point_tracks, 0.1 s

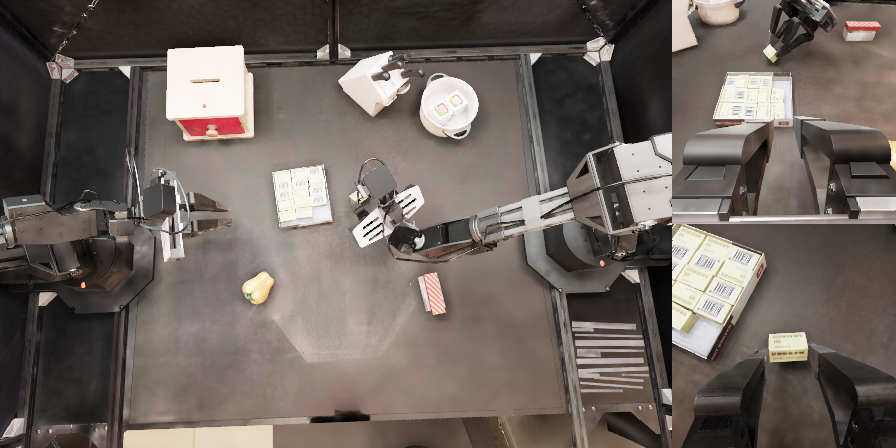R 53 -52 916, -44 -40 80, 81 -57 16, 31. L -200 -16 817, 89 -4 45, 15 96 -22, 13. Camera 917, 0 -22 -98
0: (394.9, 222.0, 0.820)
1: (352.2, 205.2, 0.912)
2: (372.3, 191.1, 0.920)
10: (152.5, 217.2, 0.763)
11: (225.4, 223.9, 0.813)
12: (223.5, 206.1, 0.820)

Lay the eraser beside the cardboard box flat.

0: (393.5, 221.6, 0.829)
1: (354.6, 202.9, 0.923)
2: (370.1, 192.1, 0.928)
10: (152.4, 217.0, 0.763)
11: (225.3, 224.0, 0.813)
12: (223.5, 205.9, 0.821)
